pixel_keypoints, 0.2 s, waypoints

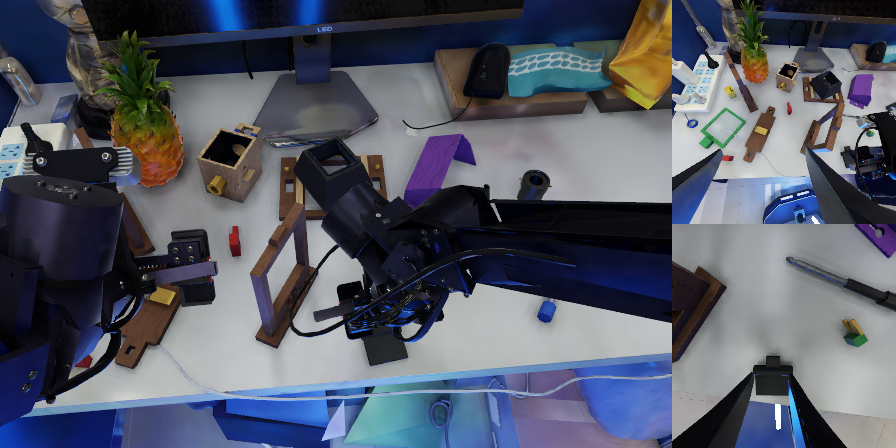R 56 110 625, -7 37 92, 97 -18 14, 36. L -182 29 472, -7 -20 98, 99 -9 5, 88. Camera 607, 0 -61 -80

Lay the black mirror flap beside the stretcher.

R563597499525640501567626500 L246618501
